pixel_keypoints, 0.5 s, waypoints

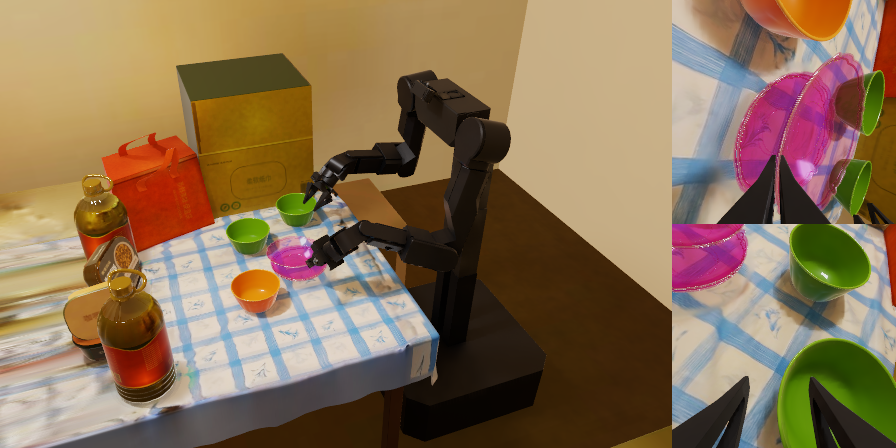R -91 -69 2110, -59 80 -3, -75 -54 39, 47. L -74 122 1855, -62 43 66, -53 -85 6, 3. Camera 1243, 0 -83 -56

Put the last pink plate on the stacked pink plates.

R495431500483480499467463501 L501536505478556506480562506
